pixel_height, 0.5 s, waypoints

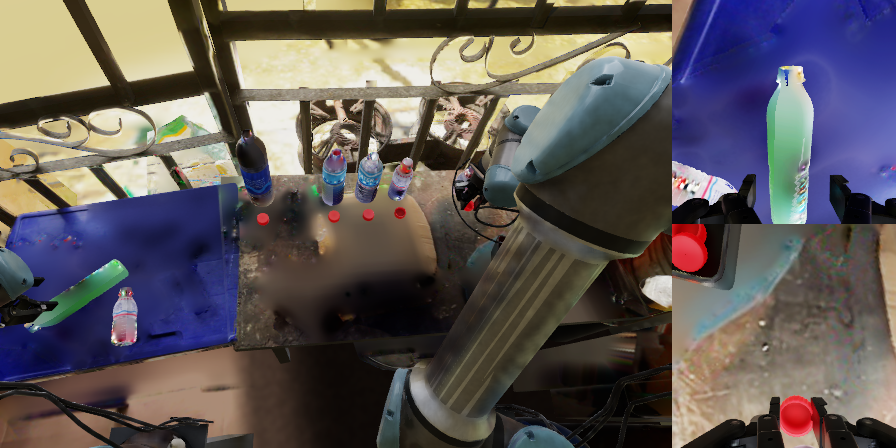R 391 831 496, 0 100 0, -100 0 7, 28. L -567 795 232, 30 92 26, -66 0 75, 64. Camera 867, 5 89 46, 100 -5 0

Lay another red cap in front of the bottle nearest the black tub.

R468208019500500500472 L077294004499499501511
